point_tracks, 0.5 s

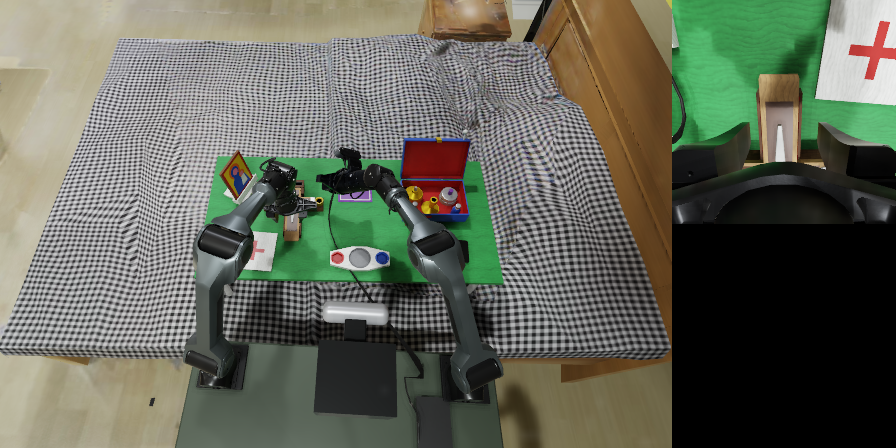R -33 -113 1176, -62 2 78, -78 -13 -61, 0. L -136 -17 1130, -3 45 89, -100 -1 -2, 61. Camera 1347, 2 -47 -88
0: (351.1, 182.1, 1.082)
1: (327.6, 186.7, 1.182)
2: (322.3, 185.5, 1.170)
10: (284.9, 196.9, 1.022)
11: (274.6, 217.9, 1.129)
12: (302.7, 218.3, 1.131)

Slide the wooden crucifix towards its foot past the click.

0: (348.0, 185.7, 1.087)
1: (323.8, 191.6, 1.185)
2: (318.6, 190.4, 1.172)
10: (284.9, 196.9, 1.022)
11: (274.4, 217.9, 1.129)
12: (302.9, 218.3, 1.131)
